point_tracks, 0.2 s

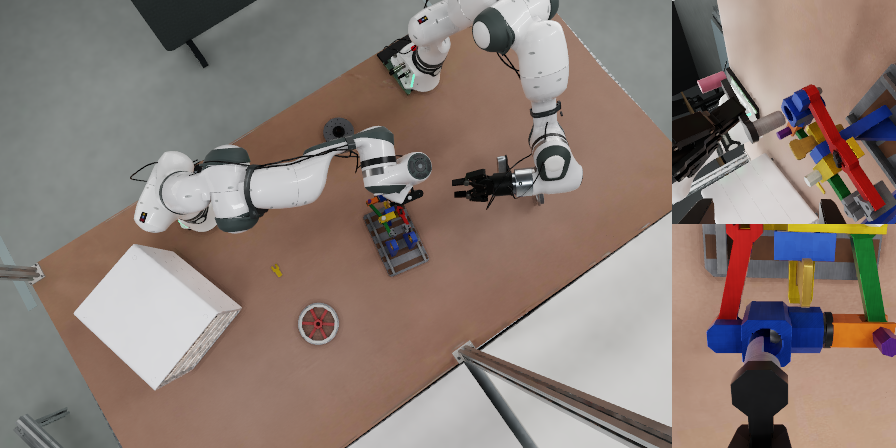R 179 -156 1322, -9 -2 100, -91 40 -8, 12. L 400 -117 1265, -92 7 39, 35 58 74, 56. Camera 1466, -1 -18 -98
0: (395.9, 175.4, 1.202)
1: (391.4, 177.5, 1.323)
2: (383.2, 181.1, 1.321)
10: (495.0, 184.9, 1.218)
11: (457.4, 195.9, 1.292)
12: (454.7, 181.2, 1.237)

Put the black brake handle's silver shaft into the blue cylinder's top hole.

0: (395.7, 175.6, 1.203)
1: (389.8, 178.3, 1.323)
2: (384.5, 180.5, 1.321)
10: (493.9, 186.6, 1.222)
11: (456.3, 197.3, 1.296)
12: (453.8, 182.8, 1.239)
